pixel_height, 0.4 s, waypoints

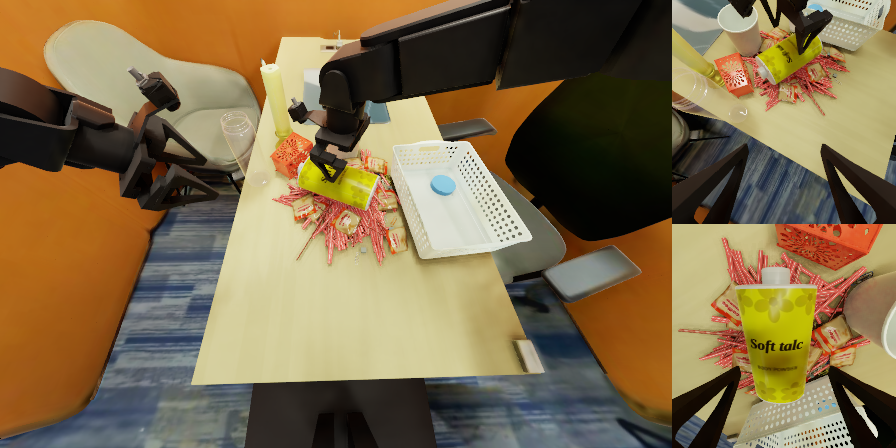R 14 329 352, -1 100 2, 40 -1 92, 99. L -207 257 238, 54 79 30, 49 -1 -87, 81. Base. Camera 443, 1 86 51, 100 -1 0

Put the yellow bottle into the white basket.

R340173080501499498501 L204176187500500500501 B500500500
